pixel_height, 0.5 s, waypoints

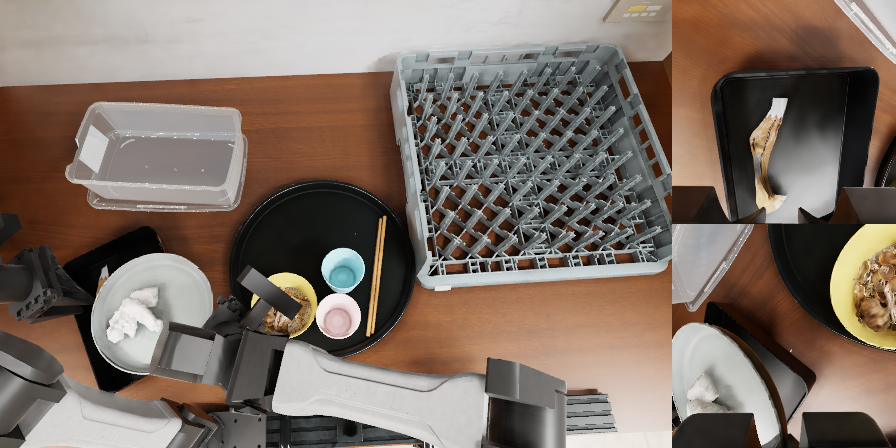R -211 647 54, -43 81 40, 69 58 -44, 5. L -434 702 125, 32 92 22, 81 -39 44, 28. Camera 794, 0 93 36, 100 0 0

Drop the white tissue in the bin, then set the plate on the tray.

R197346147500500500495 L065299202500487516514
